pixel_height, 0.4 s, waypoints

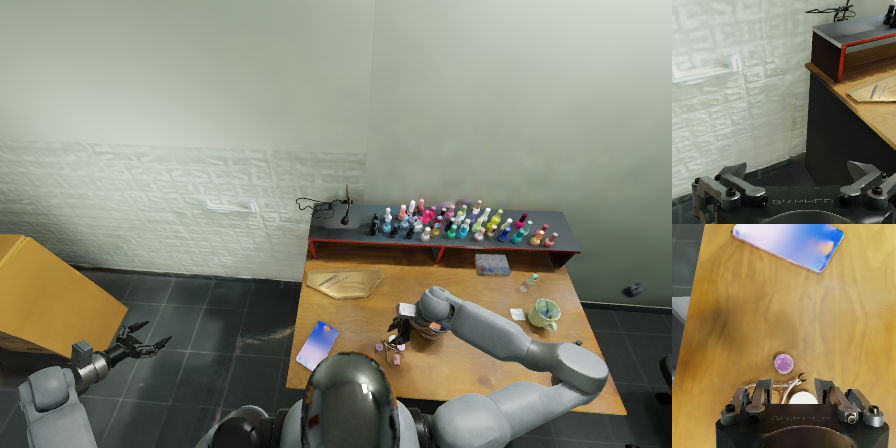R 158 1176 407, -38 93 1, 3 0 100, 43. L -587 988 376, 39 57 72, 88 0 -47, 102. Camera 1272, -2 78 62, 100 3 0

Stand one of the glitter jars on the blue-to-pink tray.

R381345044502483475499
